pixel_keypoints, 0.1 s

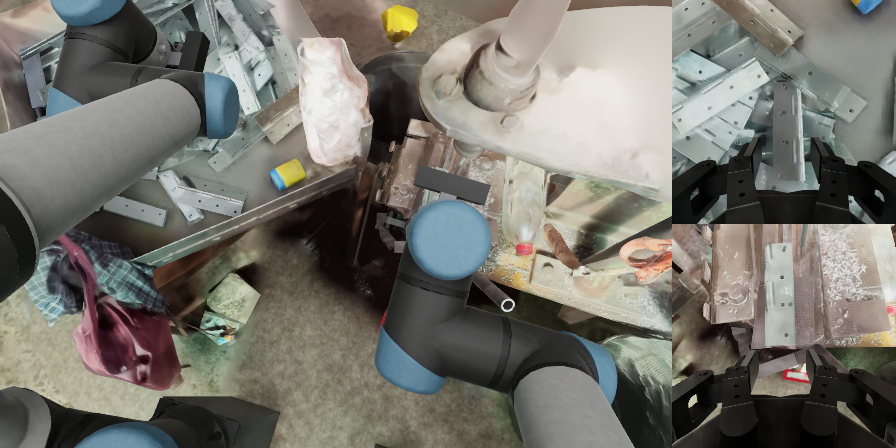R 145 13 690, 13 0 99, 95 30 -12, 43. L -256 -224 786, 14 16 98, -18 97 -13, 43. Camera 759, 0 -37 -93

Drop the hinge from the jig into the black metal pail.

R597513505572502503607519504 L326267500
